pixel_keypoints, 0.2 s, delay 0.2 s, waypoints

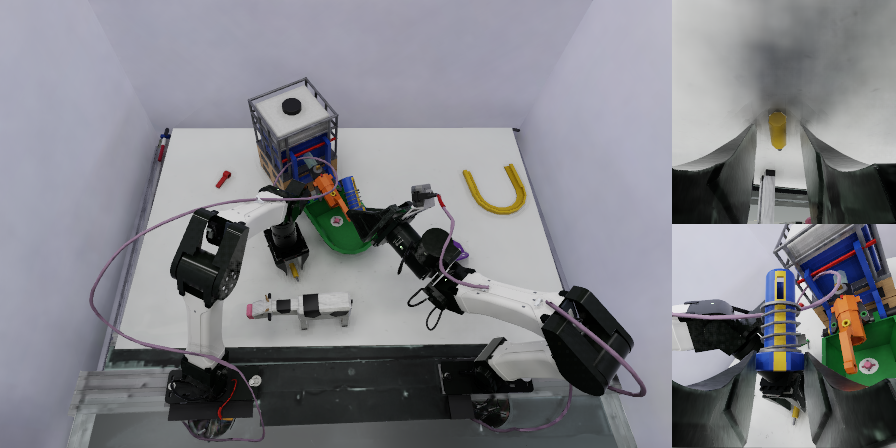R 50 -27 873, -61 -73 31, 59 -15 80, 38. L -114 109 1060, -3 52 85, 92 -31 22, 36. Camera 981, 2 -52 -86

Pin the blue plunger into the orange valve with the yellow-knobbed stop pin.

R560544501521482518525481483 L453530500460560496452565503
